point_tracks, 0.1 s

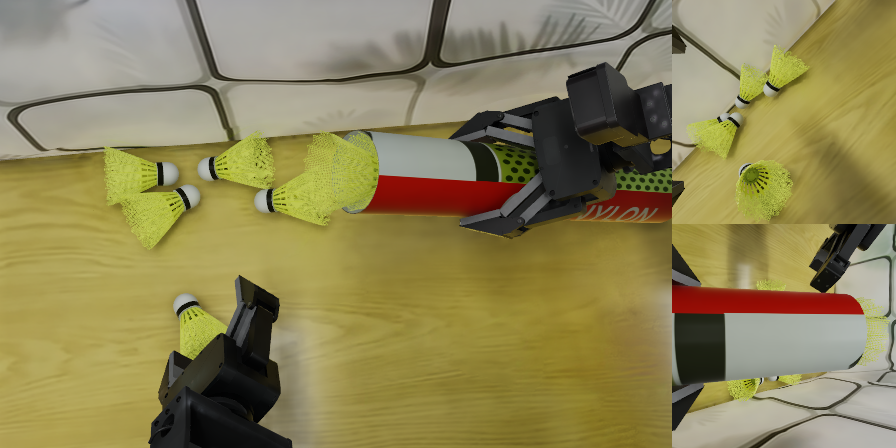R 115 -36 709, -84 23 49, -13 -96 23, 66. L -105 85 700, -17 -49 86, -64 71 28, 88. Camera 844, 0 -31 -95
0: (601.5, 146.1, 0.651)
1: (473.9, 230.6, 0.699)
2: (457.6, 138.4, 0.719)
10: (222.0, 415.9, 0.597)
11: (179.4, 362.3, 0.715)
12: (254.1, 278.0, 0.685)

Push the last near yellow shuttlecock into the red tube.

0: (601.4, 146.2, 0.650)
1: (469.9, 208.2, 0.704)
2: (461.3, 160.2, 0.714)
10: (223.6, 424.3, 0.604)
11: (178.9, 370.2, 0.721)
12: (254.0, 287.1, 0.692)
